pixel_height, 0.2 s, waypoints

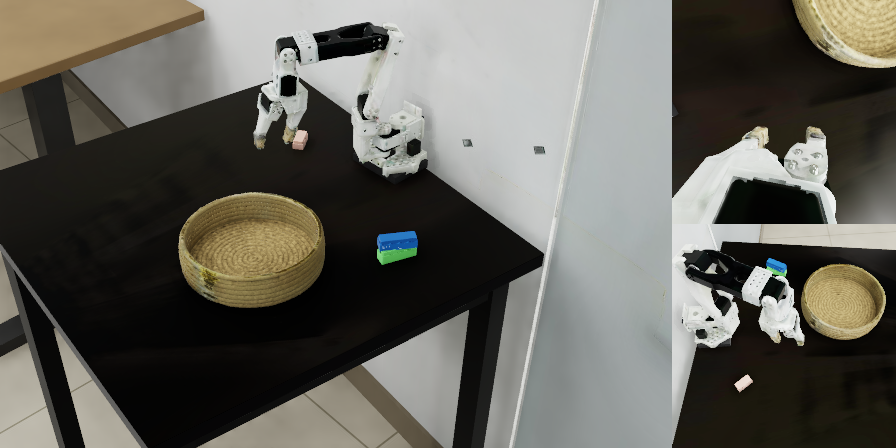R -97 771 1211, -8 100 -2, -88 -7 -46, 36. Camera 854, 0 61 79, 100 0 0

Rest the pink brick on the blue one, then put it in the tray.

R278132081500513499505
